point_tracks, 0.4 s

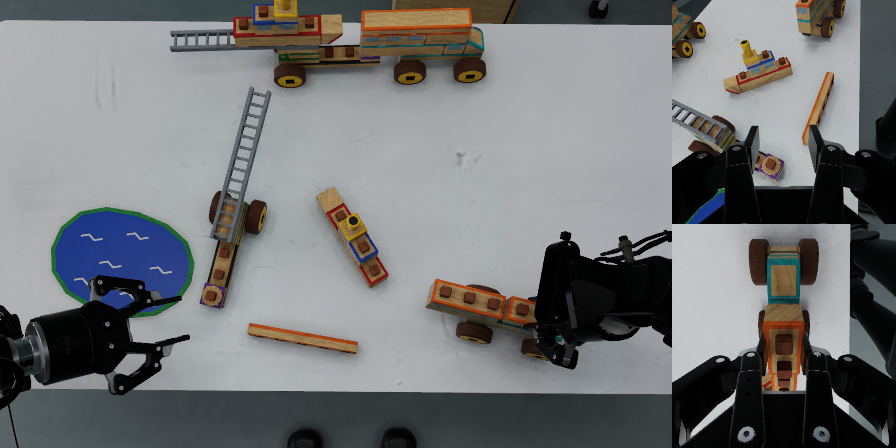R 259 117 873, -24 19 95, -26 93 -25, 32. L -197 117 828, 77 -12 63, 22 97 -7, 45. Camera 1005, 0 -26 -97
0: (592.0, 307.9, 0.759)
1: (539.7, 295.2, 0.879)
2: (532.4, 333.8, 0.867)
10: (76.9, 342.5, 0.752)
11: (180.7, 345.6, 0.826)
12: (170.1, 293.7, 0.831)

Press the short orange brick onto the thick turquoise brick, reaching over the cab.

0: (589.8, 308.2, 0.763)
1: (535.7, 307.0, 0.880)
2: (532.9, 322.1, 0.875)
10: (76.9, 342.6, 0.753)
11: (180.7, 346.2, 0.826)
12: (169.8, 293.1, 0.831)
